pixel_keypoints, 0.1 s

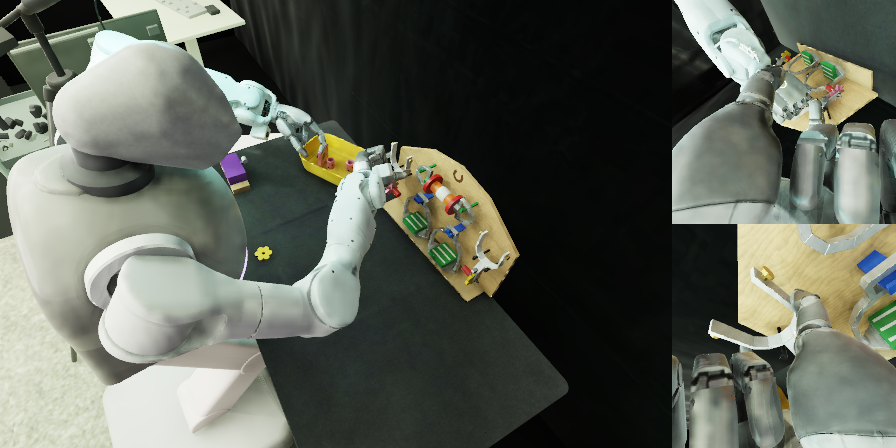R 177 -177 1077, 87 -39 30, 50 67 -55, 70, tips -59 -57 202, -58 -142 201, -27 -79 96, -7 -82 91, 12 -87 82. L -68 -201 1077, 39 92 1, 71 -30 63, 43, tips -54 69 196, -53 123 197, -26 79 97, -7 82 92, 11 86 82. Camera 926, 0 -63 -78

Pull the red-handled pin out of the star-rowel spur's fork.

R524430495555400485565414507 L460335500485390502466397498m500500500l500500500
